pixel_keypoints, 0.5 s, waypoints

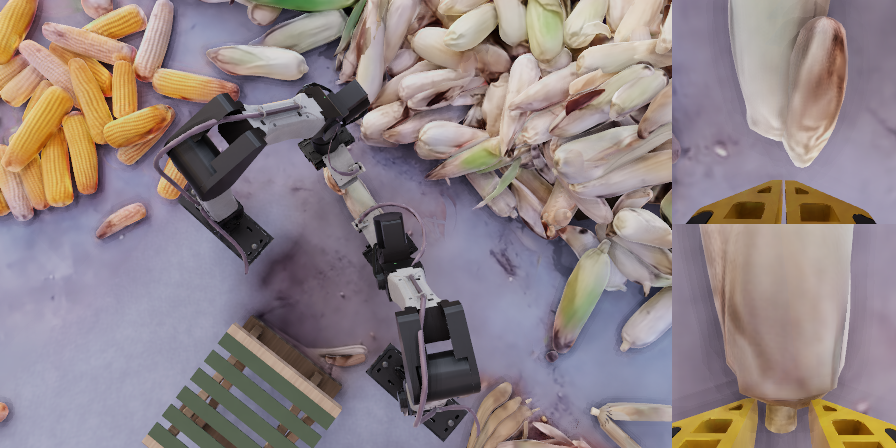R 113 37 1148, -2 -25 97, 81 -57 -13, 24. L -10 -145 1109, 12 25 96, -83 56 -5, 0. Camera 1186, -1 -10 -99

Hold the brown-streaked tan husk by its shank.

R572528504545522497552515506 L490367517493407515500399515
